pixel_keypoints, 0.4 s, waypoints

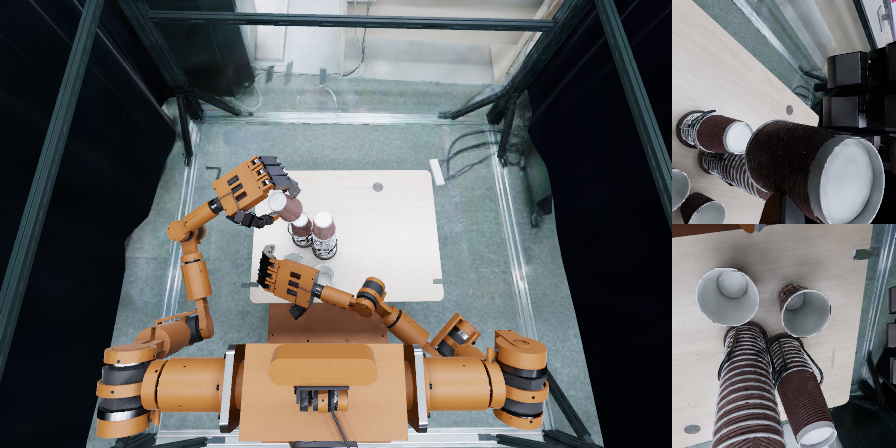R -128 206 1233, 40 10 91, 33 91 -24, 114, tips -127 -31 147, -224 -160 110, -202 -193 107, -176 -220 93. L -181 -57 1108, 24 34 91, 29 -92 27, 52, tips -131 57 132, -157 128 127, -119 143 128, -94 167 116. Camera 1463, 2 -32 -95

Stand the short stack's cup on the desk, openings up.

R456590471465571479474623470t500500500 L400452433432456428425486440t500500500i500500500m501499500r500500500
